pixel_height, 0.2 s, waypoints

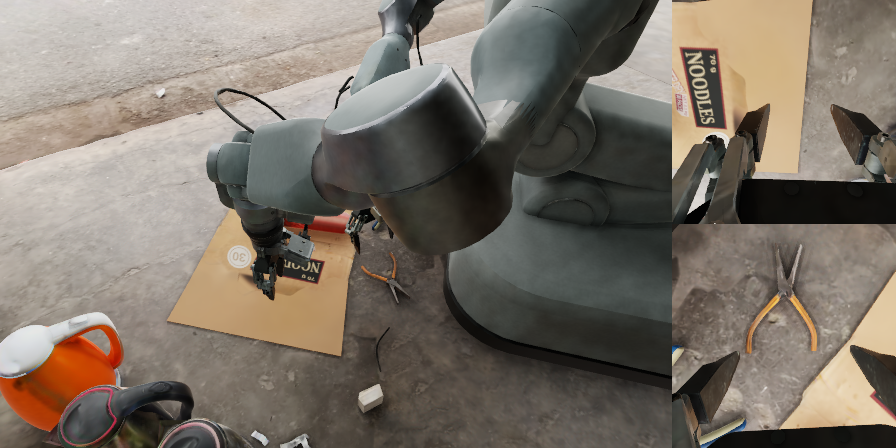R 94 790 663, 15 94 -30, -85 -3 -52, 97. L -121 672 464, 1 100 0, -19 0 -98, 55. Camera 869, 0 73 68, 100 1 0

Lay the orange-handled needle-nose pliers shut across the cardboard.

R379250071499504497501 L276285198500500500501
